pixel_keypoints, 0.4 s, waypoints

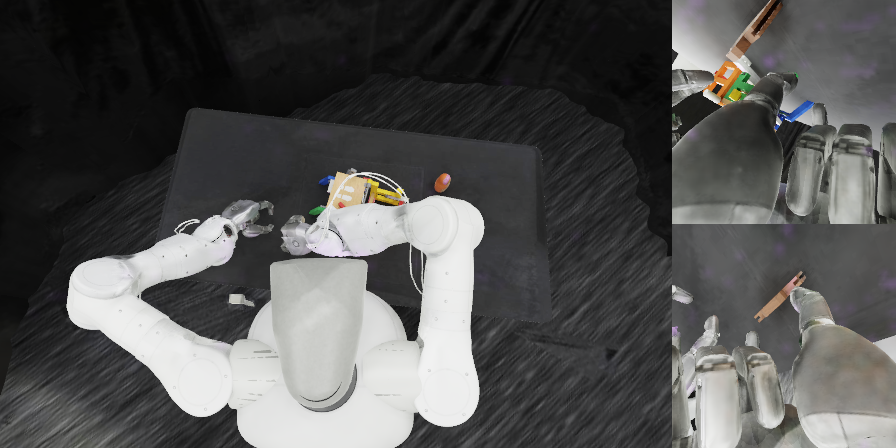R -100 35 1217, -4 -21 98, 100 -7 2, 57, tips -52 -63 201, -50 -131 202, -24 -78 98, -3 -82 92, 18 -87 80. L -201 -13 1274, 50 19 84, -10 -96 27, 31, tips -46 73 197, -45 112 197, -25 75 101, -5 78 96, 15 80 86. Camera 1288, -1 -30 -96

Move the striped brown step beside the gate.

R460539514448523512477520512i500500500r500500500 L407481500434480501435508499t500501500l500500500
